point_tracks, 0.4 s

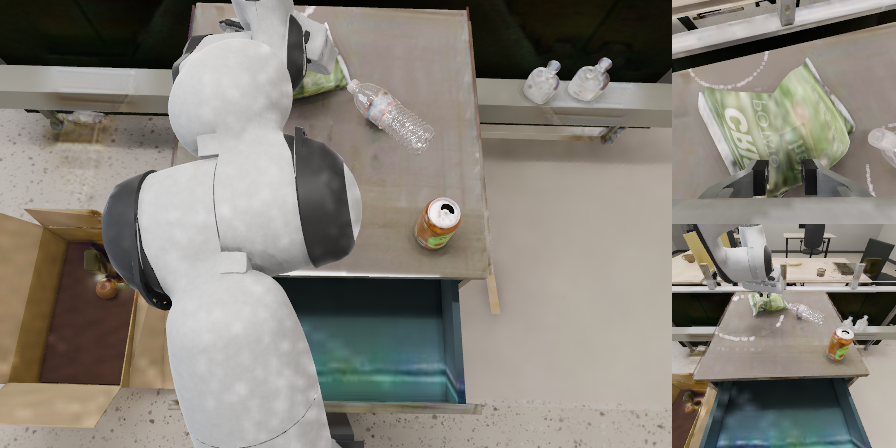R -98 -313 957, 5 8 100, 96 27 -7, 27. Camera 901, 0 -31 -95
0: (274.8, 34.6, 0.837)
1: (274.0, 60.3, 0.958)
2: (297.0, 66.1, 0.955)

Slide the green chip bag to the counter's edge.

0: (270.3, 21.1, 0.857)
1: (271.3, 46.7, 0.978)
2: (294.6, 53.2, 0.974)
